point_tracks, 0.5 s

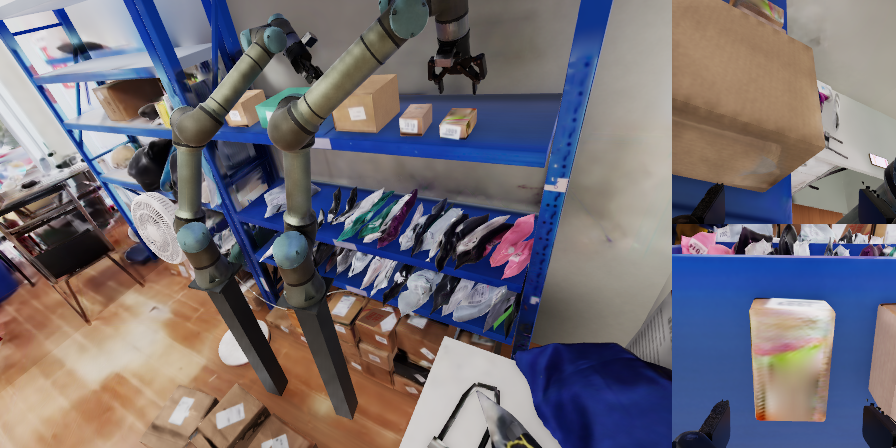R 345 -374 974, 34 56 75, -83 -19 52, 88. L -59 -488 1214, 52 83 -23, -55 11 -83, 87. Camera 470, -19 -79 -59
0: (454.8, 52.1, 0.884)
1: (477.9, 91.8, 0.947)
2: (439.2, 92.1, 1.002)
10: (302.4, 61.0, 1.241)
11: (310.0, 81.9, 1.169)
12: (327.9, 88.6, 1.258)

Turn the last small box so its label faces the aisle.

0: (454.2, 51.7, 0.880)
1: (477.9, 90.7, 0.945)
2: (439.1, 91.0, 1.000)
10: (302.4, 60.9, 1.241)
11: (310.1, 81.9, 1.169)
12: (327.9, 88.6, 1.258)
